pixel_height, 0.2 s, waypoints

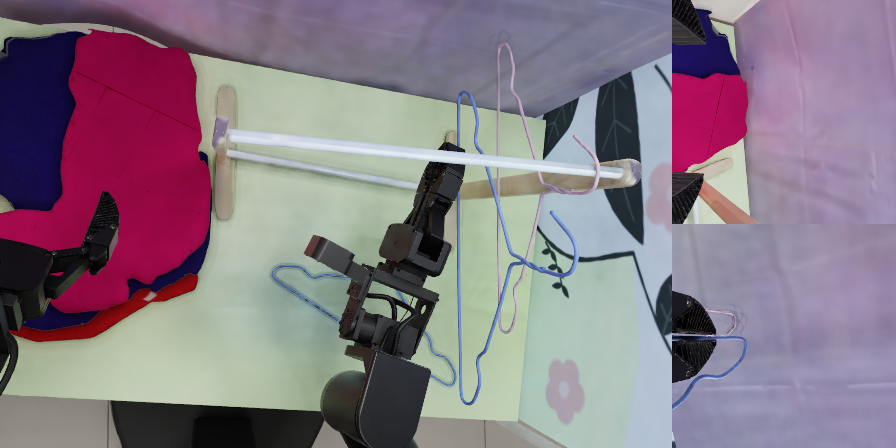R 293 624 126, 37 -6 93, 10 -99 -11, 4. L -169 618 79, 16 60 79, 98 2 -21, 105. Camera 943, 22 97 5, 97 -22 0

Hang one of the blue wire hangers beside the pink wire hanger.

R464147329501506491496
